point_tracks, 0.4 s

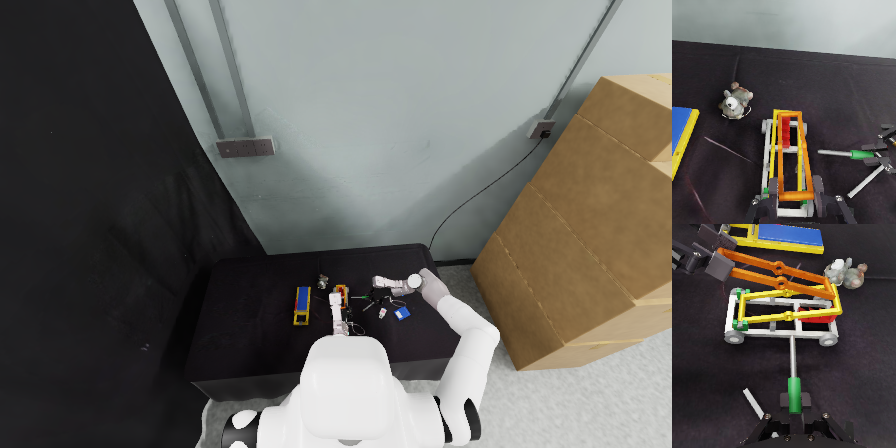R 151 339 1219, -76 36 54, 0 -83 56, 11. L 24 359 1125, 5 -26 96, 98 -17 -9, 33. Camera 1181, -3 -67 -74
0: (391.0, 291.0, 1.155)
1: (368.7, 300.1, 1.210)
2: (368.3, 293.5, 1.228)
10: (340.9, 325.1, 1.009)
11: (347.7, 306.6, 1.122)
12: (335.6, 308.4, 1.127)

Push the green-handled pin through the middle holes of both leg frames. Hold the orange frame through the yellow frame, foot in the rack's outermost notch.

0: (388.1, 291.0, 1.156)
1: (365.9, 299.2, 1.214)
2: (365.5, 294.9, 1.225)
10: (340.7, 325.0, 1.009)
11: (346.0, 306.7, 1.123)
12: (336.9, 308.0, 1.127)
